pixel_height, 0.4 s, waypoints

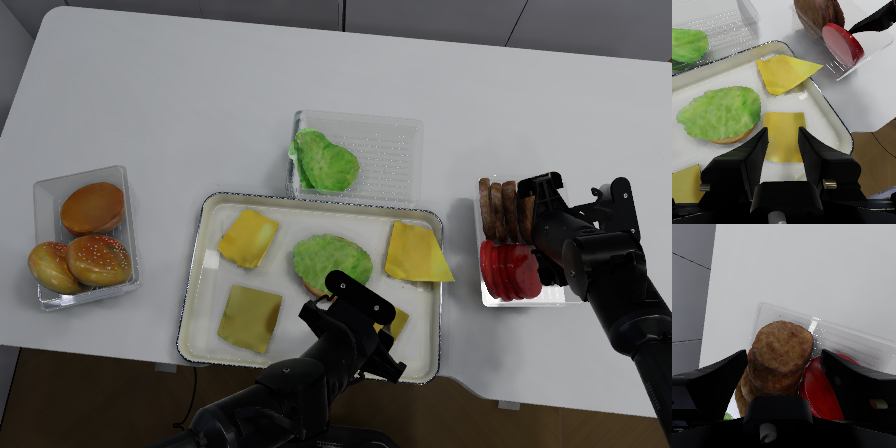R 295 690 243, 8 86 51, 29 46 -84, 98. L 52 697 103, 38 81 46, 82 -6 -57, 40. Camera 759, 1 95 33, 100 -1 0

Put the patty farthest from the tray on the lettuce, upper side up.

R537221069501501500501 L374323062501501498499
